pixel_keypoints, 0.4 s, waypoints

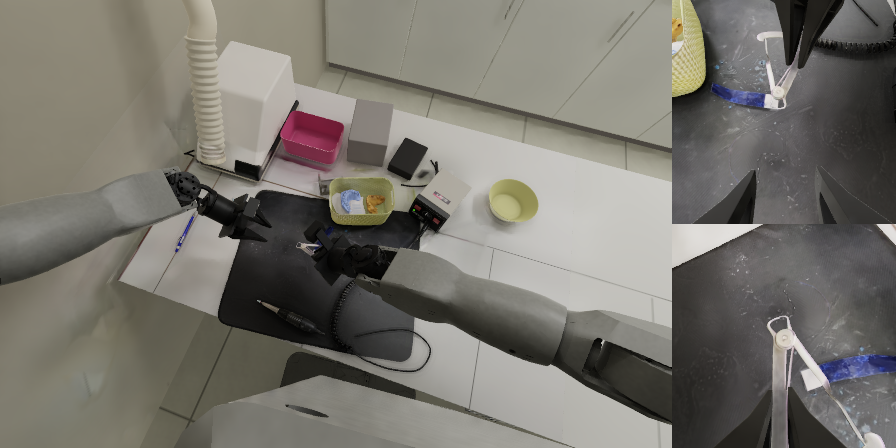R -49 80 828, -58 -2 81, 61 -67 42, 10. L -173 20 806, 71 45 54, -25 88 -39, 37. Base. Head 14 66. Camera 878, 1 -41 -91

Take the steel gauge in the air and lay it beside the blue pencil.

R505547493473545494477536489 L390478503429530498438496502 B500500500
